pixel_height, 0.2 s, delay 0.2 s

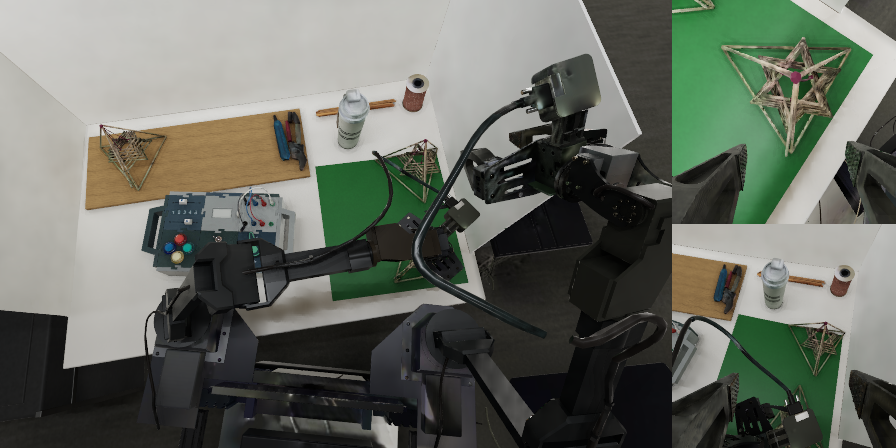R 212 425 244, -24 70 67, 94 0 34, 68. L 209 777 195, 26 94 21, 63 0 -77, 64. Camera 995, 1 95 31, 100 -1 0

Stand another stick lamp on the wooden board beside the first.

R492149570 L428248200500500500501
